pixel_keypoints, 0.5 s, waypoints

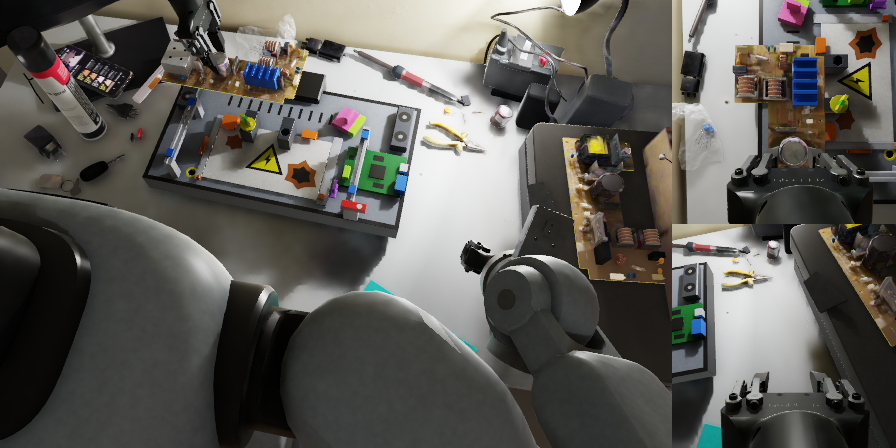R 230 48 759, 15 -9 98, 92 37 -11, 49. L -205 -285 893, 17 42 89, -22 90 -39, 34. Camera 865, 0 -40 -92

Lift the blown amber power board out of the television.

R695526437652480440698492443 L356172516382259521385246507
